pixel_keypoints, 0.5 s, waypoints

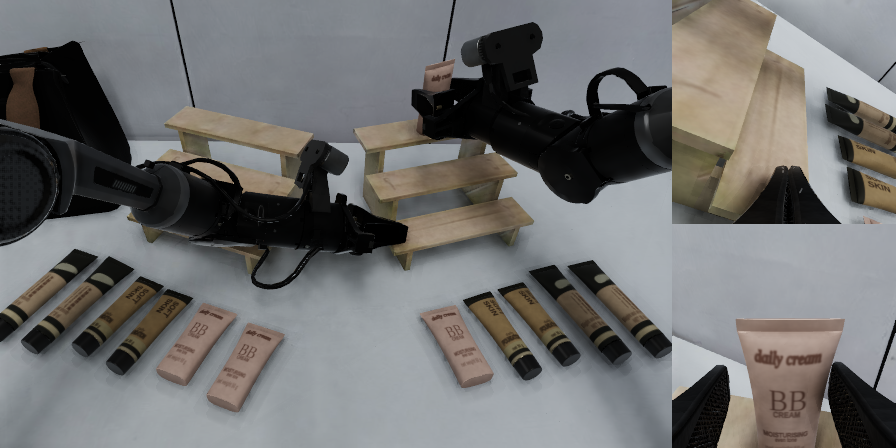R 125 -160 566, -50 -47 73, 86 -35 37, 51. L 73 10 560, 94 8 34, 31 21 -93, 0. Camera 439, 1 -74 -68

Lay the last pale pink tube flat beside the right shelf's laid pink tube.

R670354517573322518620300519 L464509510561525513554519513
